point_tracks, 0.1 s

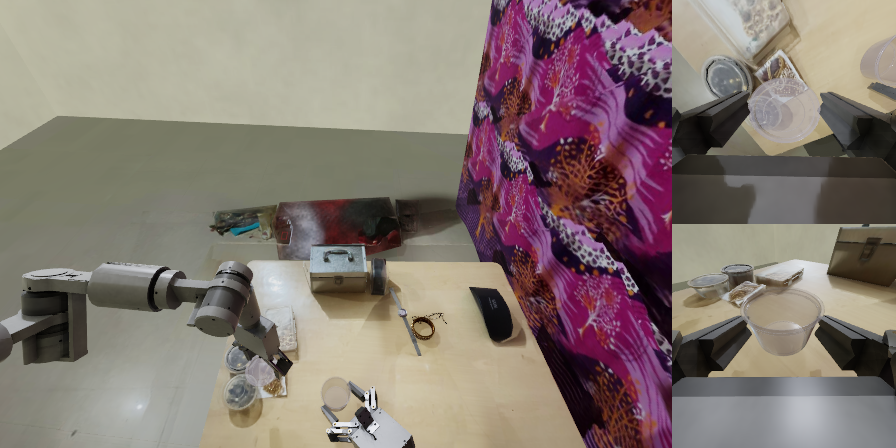R 4 427 788, -59 -17 79, 76 -44 48, 71. L -168 339 767, 0 73 68, 87 33 -36, 73. Base. Camera 887, 0 -73 -68
0: (370.5, 430.3, 0.693)
1: (323.2, 410.7, 0.766)
2: (351.2, 384.8, 0.809)
10: (257.5, 341.3, 0.685)
11: (281.7, 375.0, 0.750)
12: (250.8, 356.1, 0.783)
base: (0.000, 0.000, 0.000)

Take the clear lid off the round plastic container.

0: (368.9, 432.5, 0.696)
1: (322.5, 412.5, 0.770)
2: (349.3, 387.6, 0.812)
10: (257.6, 341.2, 0.685)
11: (281.2, 374.5, 0.751)
12: (251.4, 356.3, 0.783)
